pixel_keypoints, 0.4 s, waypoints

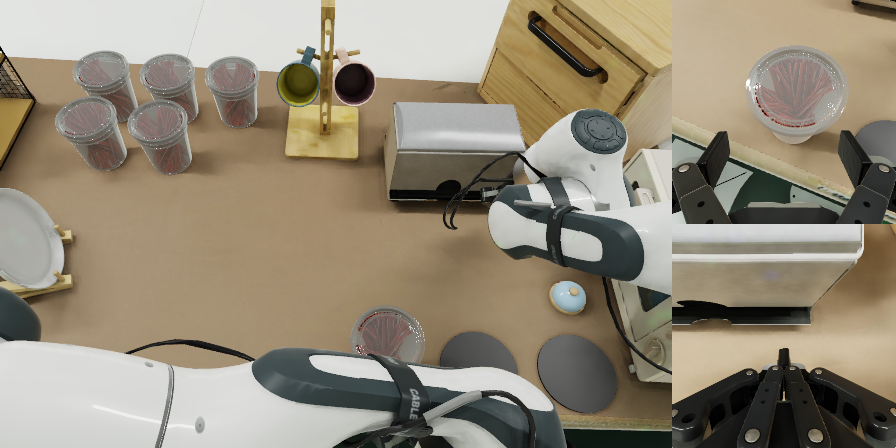R 316 -32 960, -4 25 97, 100 1 4, 0. L 90 218 695, -28 -22 93, 94 -25 23, 88. Camera 857, 4 -53 -85

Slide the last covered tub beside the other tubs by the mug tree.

R689446500660475500668476500 L619806505610711506539754505
